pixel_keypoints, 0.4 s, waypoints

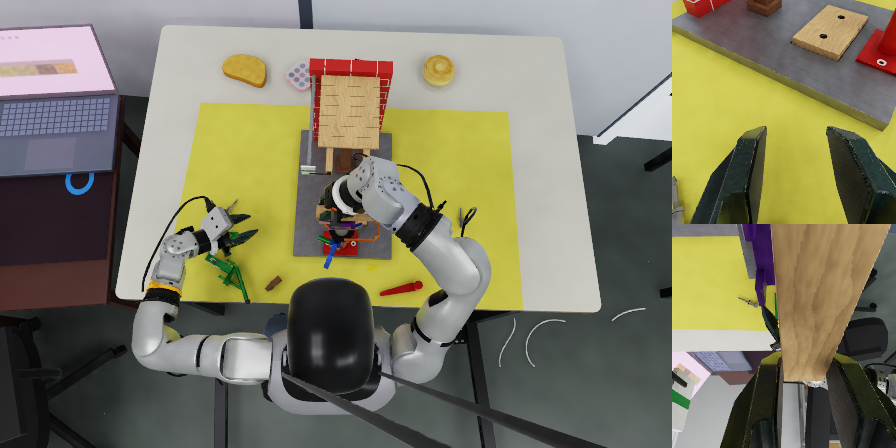R -23 -22 793, -48 26 84, -1 95 -30, 22. L -192 2 988, 77 -31 55, 51 82 -26, 34. Camera 1024, 1 -30 -96

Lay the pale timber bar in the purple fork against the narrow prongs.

R521448500485472495485488504 L364528500419514501410488499
